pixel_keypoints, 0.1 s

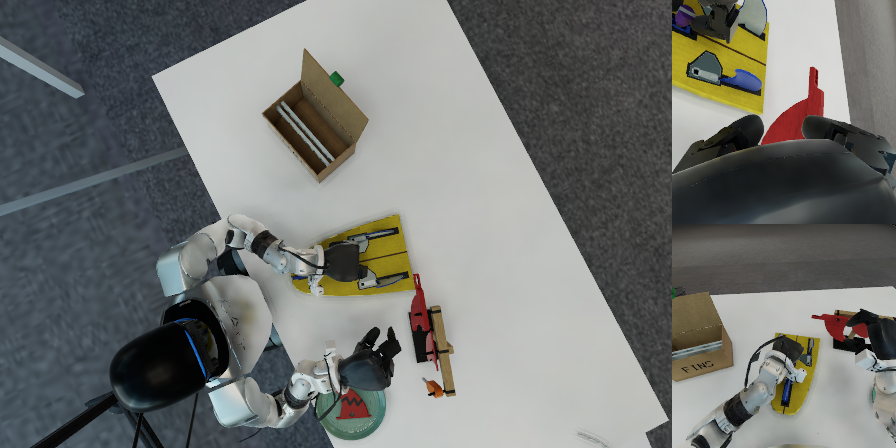R 104 231 852, 42 -67 61, 66 -23 -71, 31, tips -24 62 122, -24 106 122, -53 48 55. L 26 100 994, 6 16 99, 95 29 -11, 16, tips 23 69 120, 27 102 117, 58 47 55. Camera 1049, 0 -4 -100

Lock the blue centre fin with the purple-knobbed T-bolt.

R527738500539662502558661497t500500500i500500500m500500500 L508554504514561504506558503t500500500i500500500m500500500
